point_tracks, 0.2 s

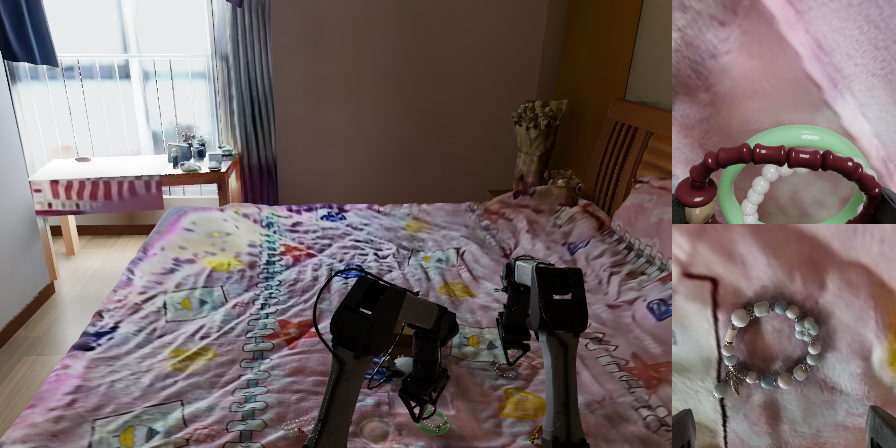R 447 332 1378, -3 91 42, -12 41 -90, 74. L 202 420 1214, 3 94 33, 63 -28 73, 73. Camera 897, 0 -93 -36
0: (516.4, 313.0, 1.328)
1: (505.6, 340.8, 1.421)
2: (511.7, 363.6, 1.336)
10: (425.6, 363.1, 1.174)
11: (434.3, 397.7, 1.248)
12: (413.7, 419.1, 1.180)

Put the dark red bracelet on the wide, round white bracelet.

0: (516.4, 313.0, 1.328)
1: (505.5, 340.9, 1.420)
2: (511.6, 363.5, 1.336)
10: (429.5, 361.8, 1.168)
11: (441.3, 397.2, 1.237)
12: (421.3, 418.2, 1.175)
